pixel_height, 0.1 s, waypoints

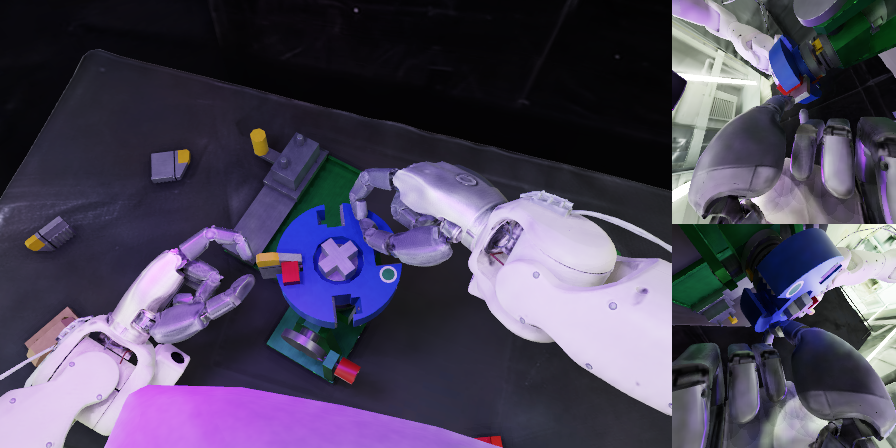R 23 581 254, -72 69 1, -1 0 -100, 0, tips -36 -92 189, -35 -94 191, -21 -75 99, -2 -79 92, 15 -87 82. L -100 606 208, 99 -5 11, -11 4 99, 18, tips -43 83 195, -42 109 195, -20 75 102, 0 77 96, 19 83 84. Camera 796, 0 92 40, 100 0 0

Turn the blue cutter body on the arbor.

R357221211500500500500t500500500i500500500l500500500 L248267189500500500502t500500500i500499500m500500500r500500500
